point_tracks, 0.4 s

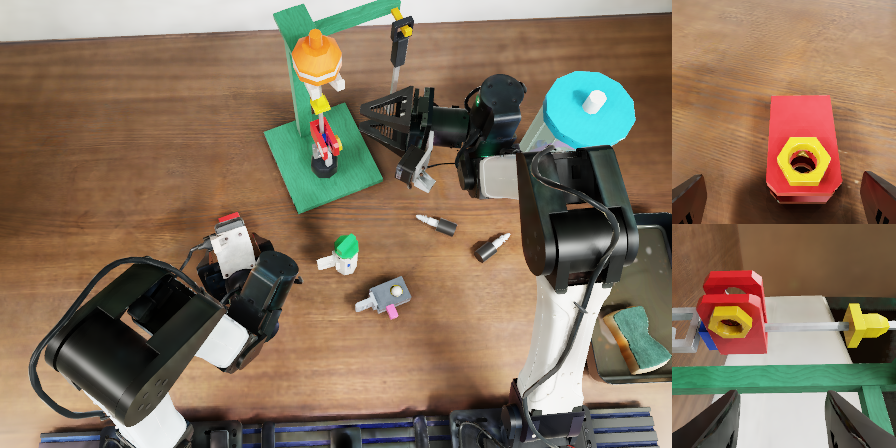R 46 -156 827, -99 -11 5, 0 -37 -93, 43. L -169 40 918, -33 -55 77, 93 -34 15, 77. Camera 890, -1 -36 -93
0: (448.2, 127.1, 0.822)
1: (366.1, 129.8, 0.857)
2: (368.2, 106.7, 0.798)
10: (248.6, 295.4, 0.826)
11: (261.3, 238.0, 0.925)
12: (205.2, 258.5, 0.911)

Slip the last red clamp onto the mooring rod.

0: (448.2, 127.2, 0.822)
1: (366.2, 129.7, 0.856)
2: (368.2, 107.0, 0.799)
10: (249.2, 285.9, 0.837)
11: (264.0, 228.9, 0.934)
12: (207.8, 249.0, 0.923)
